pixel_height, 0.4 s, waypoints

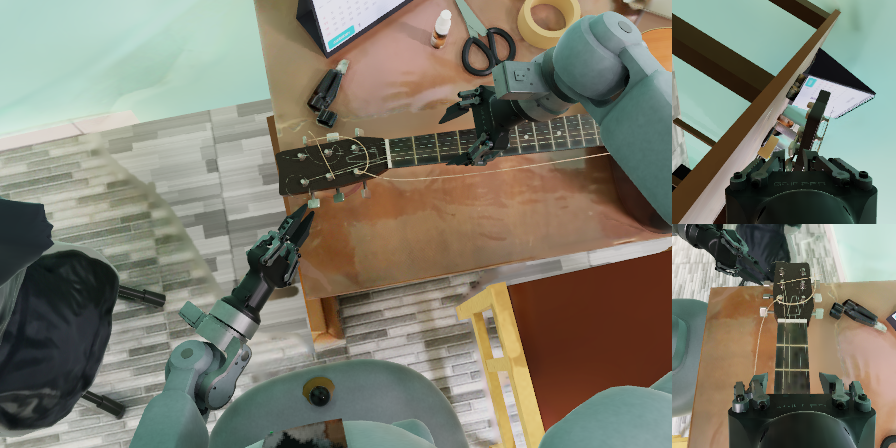R 163 1111 346, -48 87 -7, -14 0 99, 62. L -47 1191 256, 53 6 84, -42 -84 33, 22. Camera 1245, 0 98 20, 100 0 0

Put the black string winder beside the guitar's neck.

R421120160509479493493 L293231074501501500530
